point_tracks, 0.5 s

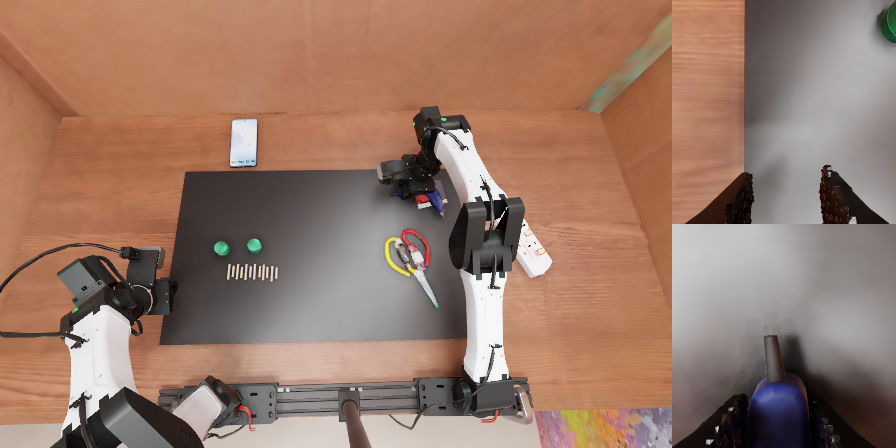R 180 -87 926, -22 40 89, -13 -91 38, 27. L -370 138 762, -2 -5 100, 100 -2 2, 30. Camera 853, 1 -36 -93
0: (424.7, 166.0, 0.819)
1: (406.4, 199.0, 0.917)
2: (402.7, 183.2, 0.935)
10: (134.7, 302.6, 0.642)
11: (177.1, 287.5, 0.762)
12: (153.9, 287.9, 0.762)

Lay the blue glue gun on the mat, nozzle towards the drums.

0: (416.6, 168.0, 0.742)
1: (394.5, 190.8, 0.852)
2: (396.6, 183.6, 0.858)
10: (134.8, 302.6, 0.642)
11: (177.1, 287.4, 0.762)
12: (154.0, 287.8, 0.761)
